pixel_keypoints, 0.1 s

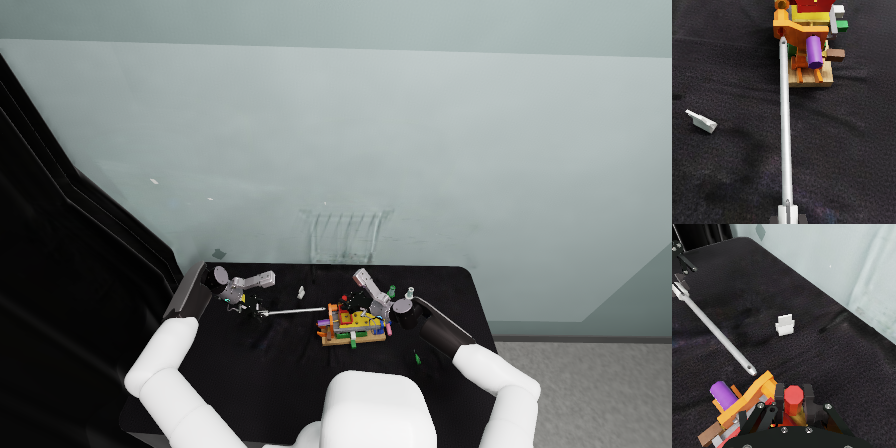R 32 266 1181, -71 -4 71, 60 -55 58, 16. L -263 315 1184, 46 57 68, 11 73 -68, 18. Camera 1197, 3 -70 -71

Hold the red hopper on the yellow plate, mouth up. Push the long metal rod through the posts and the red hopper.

R535623502507615505511610498 L405611501427635506428628496
